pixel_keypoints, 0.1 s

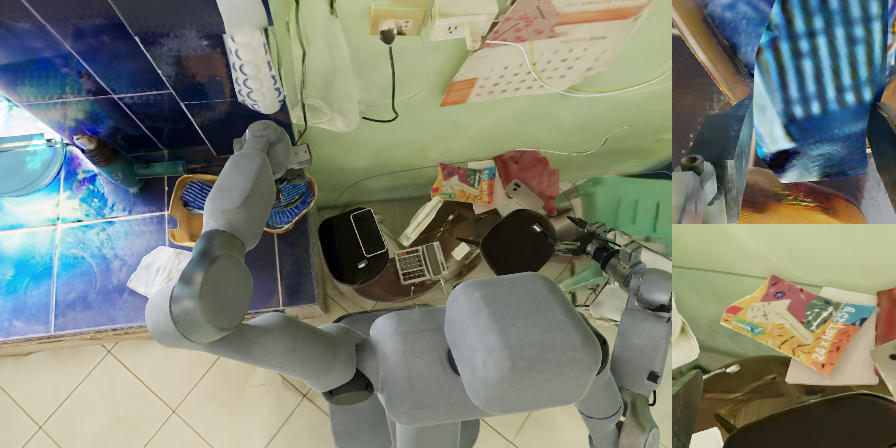R 638 2 1235, -40 -51 76, 87 -48 14, 88. L -160 -73 1090, -9 23 97, 27 94 -20, 45. Camera 1569, 0 -25 -97

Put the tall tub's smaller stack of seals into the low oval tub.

L437440519442476518437449516
